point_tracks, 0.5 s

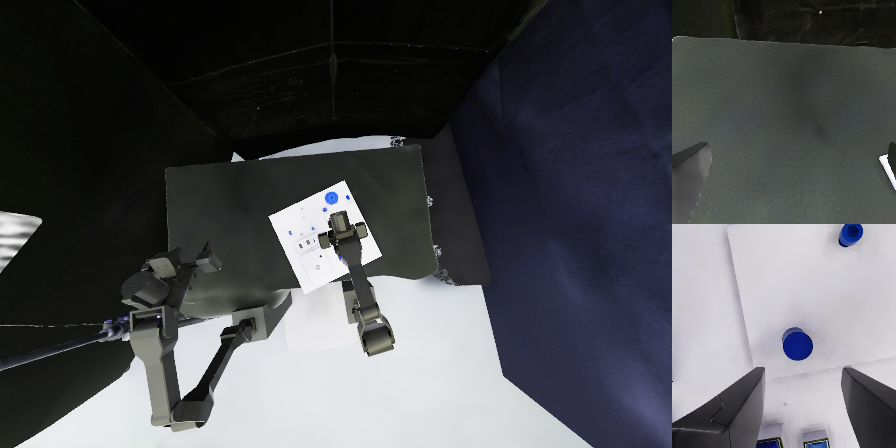R 21 33 838, -7 -16 98, 96 -26 3, 36. L -442 74 622, -15 -70 70, 98 -18 3, 86. Camera 918, 0 -9 -100
0: (344.3, 238.6, 0.720)
1: (334.6, 233.7, 0.837)
2: (347.5, 230.2, 0.838)
10: (177.6, 283.1, 0.539)
11: (210.2, 244.7, 0.623)
12: (175.8, 251.1, 0.621)

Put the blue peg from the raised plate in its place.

0: (343.4, 236.8, 0.732)
1: (333.9, 232.2, 0.849)
2: (346.5, 228.7, 0.851)
10: (177.6, 283.1, 0.539)
11: (210.2, 244.7, 0.623)
12: (175.8, 251.1, 0.620)
